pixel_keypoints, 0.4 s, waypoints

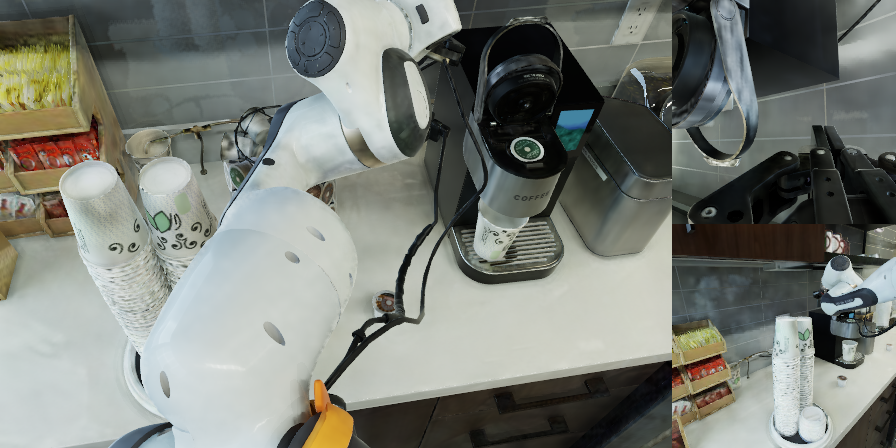R 147 -266 782, 50 -28 82, -82 -46 34, 5. Camera 865, 0 -63 -78

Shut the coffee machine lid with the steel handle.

R578202544619211534602201537
